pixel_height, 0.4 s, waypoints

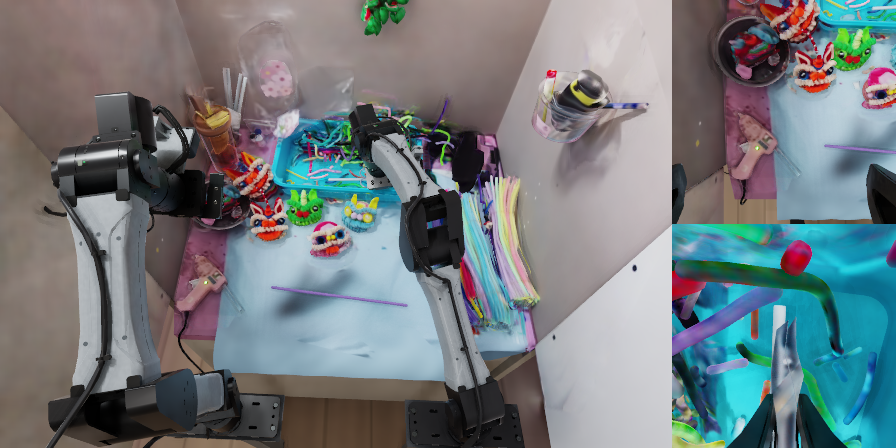R 111 820 662, 22 91 35, 7 34 -94, 14. L -244 540 394, 2 87 49, 100 1 -5, 98. Camera 860, -1 84 54, 100 1 0

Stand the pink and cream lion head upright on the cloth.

R384177041501500500510 L189199320
